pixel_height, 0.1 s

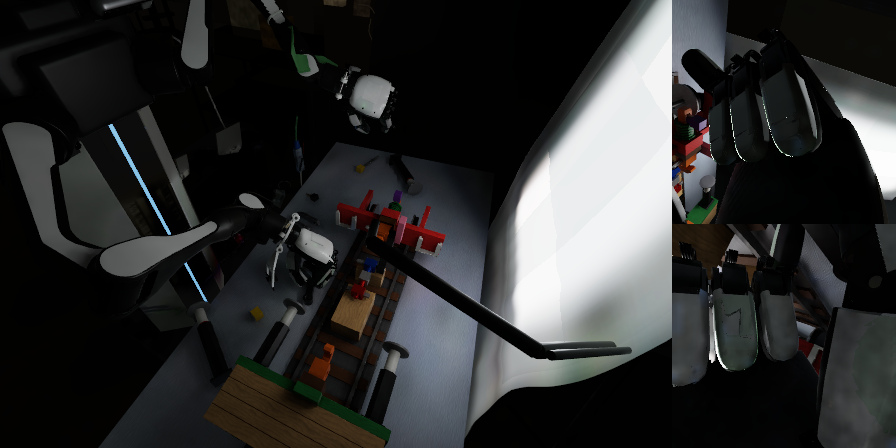R -61 664 426, 3 98 17, -99 0 16, 31, tips 39 97 68, 40 40 73, 23 74 8, 39 72 -5, 53 72 -17. L 111 450 789, 17 98 -8, 91 -19 -37, 32, tips 27 -102 74, 31 -43 75, 20 -74 9, 32 -73 -5, 47 -73 -20. Camera 679, 0 73 68, 100 0 0

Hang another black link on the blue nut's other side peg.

R311283012500500500469t500496499i500505499m500500500r500500500l500500500 L376128229500500500505t500501500l500500500
